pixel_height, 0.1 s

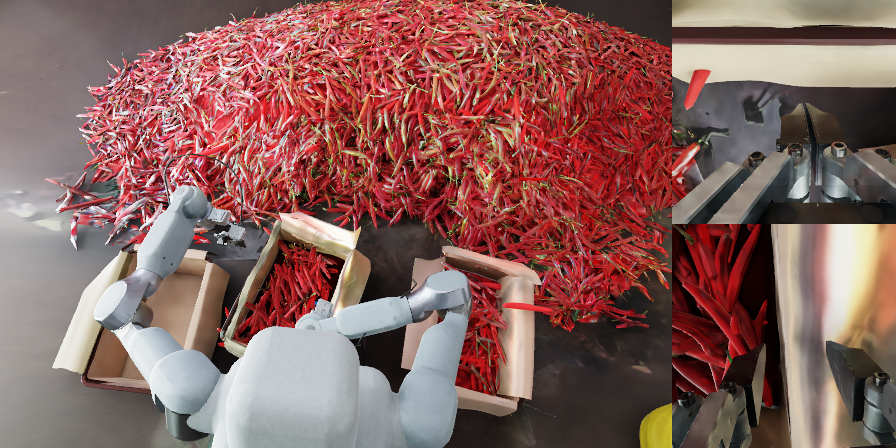R -33 1303 178, 3 99 10, 93 1 -36, 40. L -303 1307 485, 37 92 -12, -32 0 -95, 2. Camera 1537, 2 92 40, 100 -2 0

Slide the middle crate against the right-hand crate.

R319337228500501499501 L244247229500500500499
